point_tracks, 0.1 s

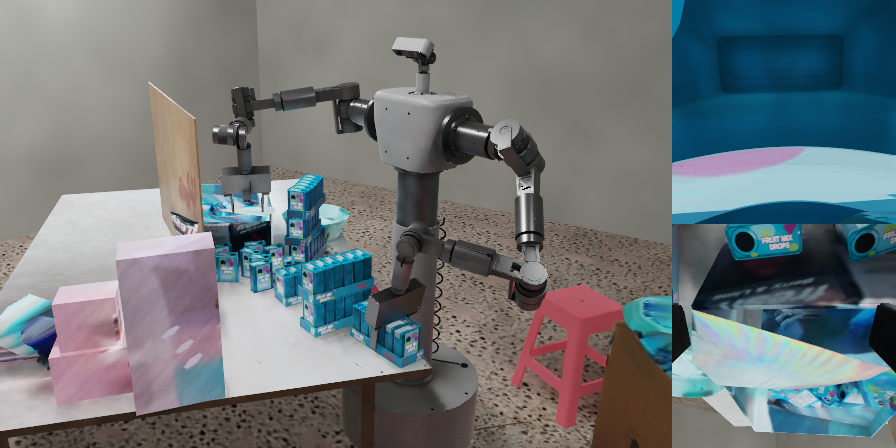R -309 -56 2147, -5 70 71, -99 6 -13, 94. L 145 321 1716, -12 83 54, 81 -24 54, 94. Camera 922, 0 -94 -34
0: (246.3, 182.6, 2.062)
1: (264.3, 207.3, 2.155)
2: (231.5, 209.1, 2.140)
10: (394.8, 305.7, 1.651)
11: (402.7, 331.4, 1.747)
12: (371.8, 345.2, 1.685)

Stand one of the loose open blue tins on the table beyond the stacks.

0: (246.3, 182.5, 2.062)
1: (264.3, 207.3, 2.155)
2: (231.6, 209.1, 2.140)
10: (393.2, 302.7, 1.652)
11: (401.3, 328.6, 1.748)
12: (370.4, 342.4, 1.686)
